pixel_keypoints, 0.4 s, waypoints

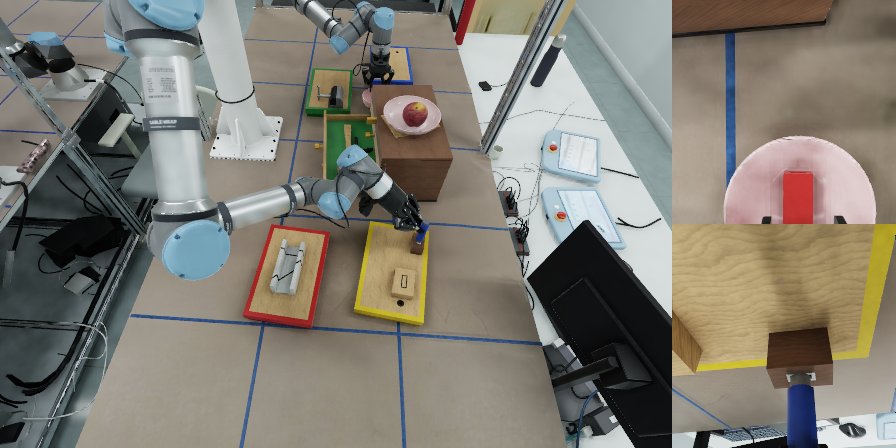R 253 9 1032, 70 60 38, 36 -76 55, 23. L 179 -600 1541, -1 58 82, -100 -7 3, 46. Camera 1006, 1 -57 -82

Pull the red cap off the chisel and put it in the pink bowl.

R559467501583510505585500496 L543262500
